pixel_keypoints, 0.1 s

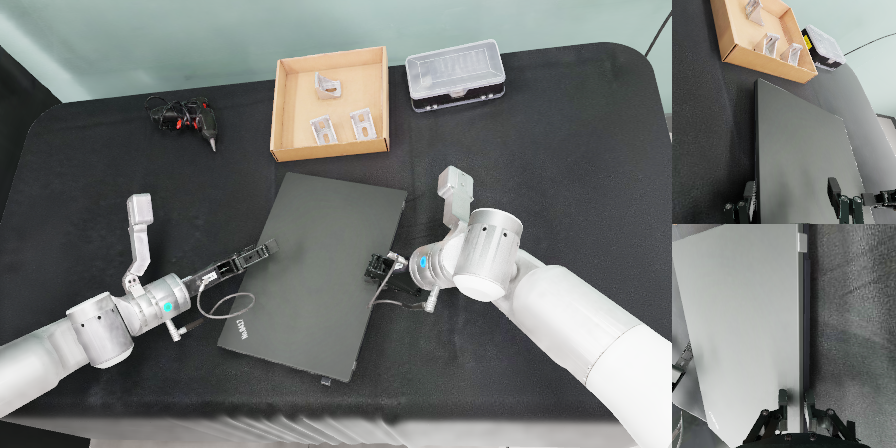R 63 80 884, -40 18 90, 84 45 29, 16. L -119 41 930, 75 -40 53, 52 -15 -84, 70. Camera 873, -21 -43 -88

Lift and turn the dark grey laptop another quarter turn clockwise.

R577605481528596488544611485 L360574503444533490423535495
